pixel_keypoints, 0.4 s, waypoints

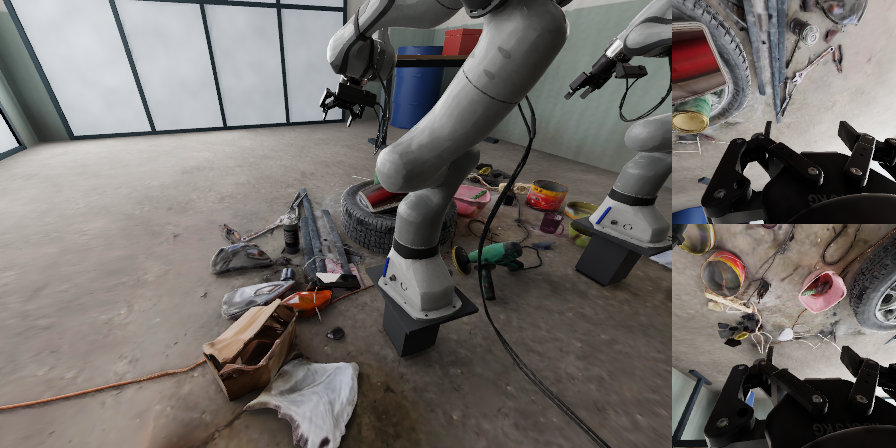R 972 -514 1124, -17 51 84, -95 15 -28, 87. L 0 -365 986, -33 54 78, -94 -16 -29, 88. Camera 740, 0 -86 -51

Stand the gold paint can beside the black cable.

L517339637496370641521382621
